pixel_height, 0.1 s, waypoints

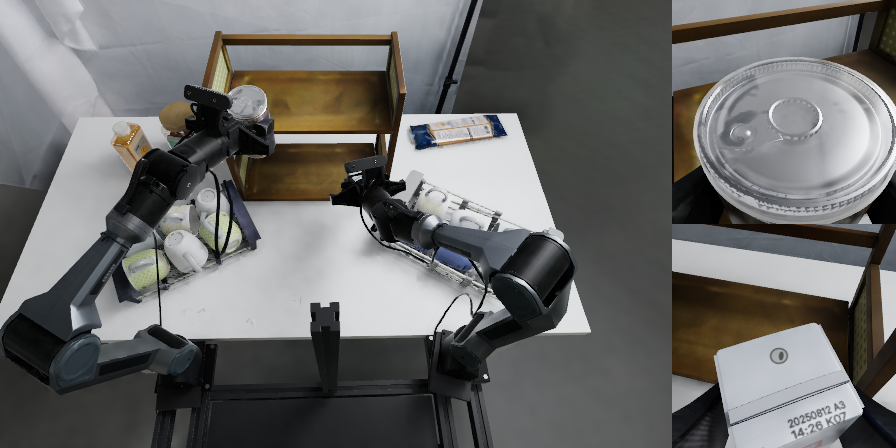R 58 718 519, -20 57 80, 97 0 24, 55. L -155 523 515, 36 38 85, 92 -1 -38, 70. Camera 900, 0 87 49, 100 0 0

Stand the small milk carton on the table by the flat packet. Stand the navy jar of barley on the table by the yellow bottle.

R361181193501499500461 L249120381501500502459
